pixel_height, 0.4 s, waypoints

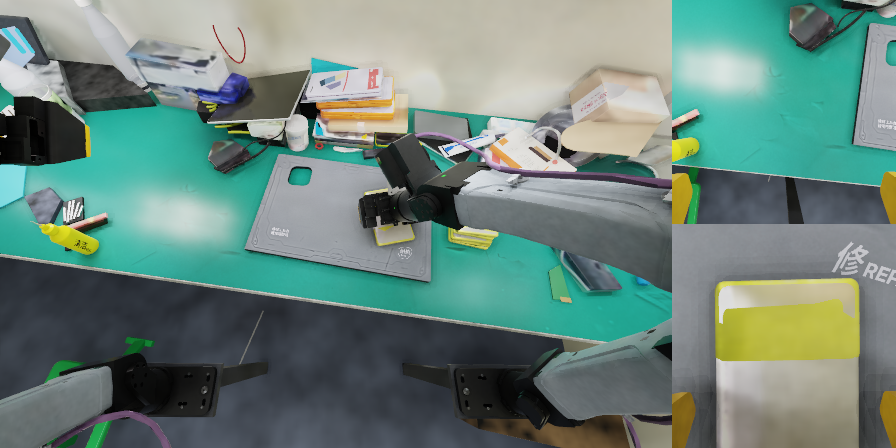R 121 511 282, -8 90 42, 98 1 18, 93. L -344 240 219, 3 87 49, 100 -2 -2, 92. Camera 552, 0 90 43, 100 0 0

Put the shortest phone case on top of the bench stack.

R390215024496499498501 L039143313500500500501
